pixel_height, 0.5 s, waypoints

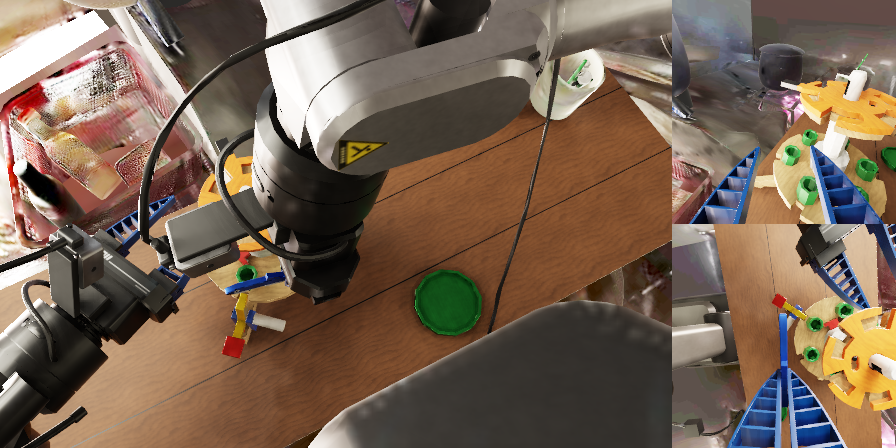R -40 523 154, -19 97 -13, -36 5 93, 5. L -165 586 232, 59 14 80, 81 -12 -58, 49. Camera 878, 0 93 36, 100 0 0

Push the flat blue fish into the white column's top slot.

R300267356498555485495 L229244296506520512501
